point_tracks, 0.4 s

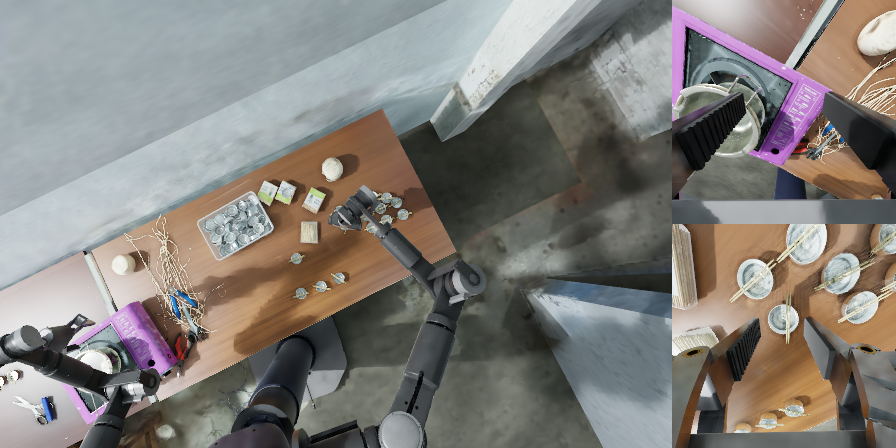R 31 2 1386, 1 7 100, 98 21 -2, 47. L -772 340 1208, -2 13 99, 48 -87 12, 74. Camera 1431, 0 -7 -100
0: (345.5, 222.0, 1.266)
1: (335.7, 222.5, 1.386)
2: (354.1, 226.6, 1.385)
10: (58.7, 340.9, 1.089)
11: (93.7, 320.6, 1.214)
12: (76.5, 348.2, 1.202)

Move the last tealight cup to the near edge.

0: (345.5, 222.1, 1.272)
1: (335.5, 222.5, 1.393)
2: (354.3, 226.8, 1.391)
10: (57.8, 341.0, 1.087)
11: (92.8, 320.7, 1.212)
12: (75.6, 348.4, 1.200)
